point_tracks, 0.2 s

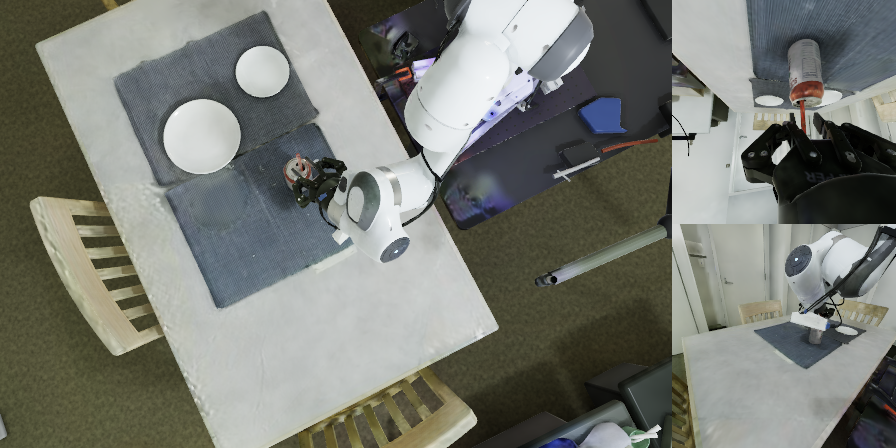R -76 -129 1282, -55 -53 65, -75 66 -10, 37. Camera 1410, 1 -13 -99
0: (331.3, 193.3, 1.204)
1: (312.3, 159.5, 1.285)
2: (293.4, 175.7, 1.279)

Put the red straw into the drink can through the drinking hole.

0: (331.9, 192.5, 1.204)
1: (312.7, 158.9, 1.285)
2: (294.2, 174.9, 1.279)
